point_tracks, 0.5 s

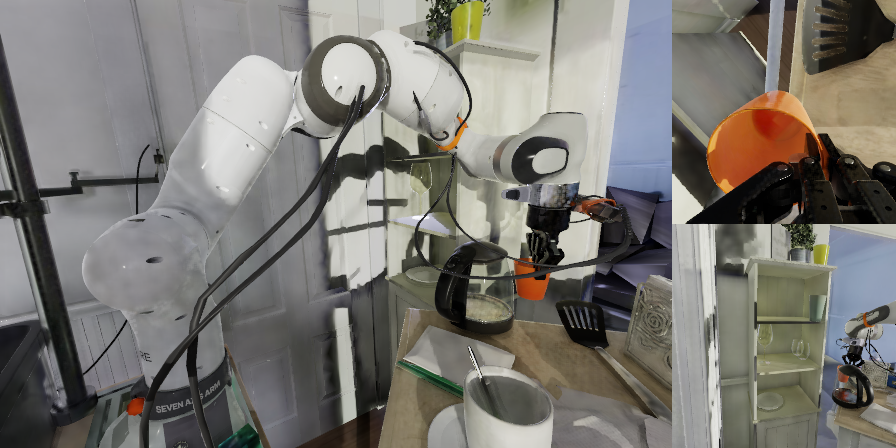R 473 115 627, 9 95 30, -27 32 -91, 4. Camera 391, -6 -98 -19
0: (546.3, 224.7, 0.591)
1: (537.0, 271.1, 0.638)
2: (541.2, 276.1, 0.616)

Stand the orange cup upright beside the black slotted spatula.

0: (545.6, 225.2, 0.590)
1: (536.4, 271.9, 0.636)
2: (540.0, 276.1, 0.617)
